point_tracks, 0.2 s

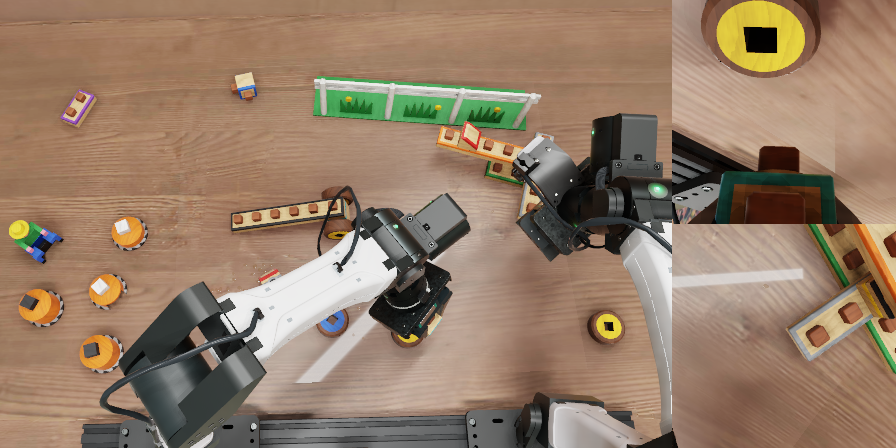R 294 -21 787, -5 -3 100, 74 -67 2, 78. L 128 139 805, 38 56 74, 62 -75 25, 31. Camera 903, 0 -33 -94
0: (592.8, 209.0, 0.667)
1: (523.3, 232.6, 0.786)
2: (575.4, 185.1, 0.788)
10: (402.1, 281.7, 0.717)
11: (437.3, 308.6, 0.812)
12: (416.5, 337.1, 0.799)

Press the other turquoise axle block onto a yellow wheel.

0: (592.9, 209.1, 0.667)
1: (523.3, 232.8, 0.786)
2: (575.5, 185.3, 0.788)
10: (402.5, 285.8, 0.738)
11: (426.1, 320.1, 0.832)
12: (418.2, 330.9, 0.827)
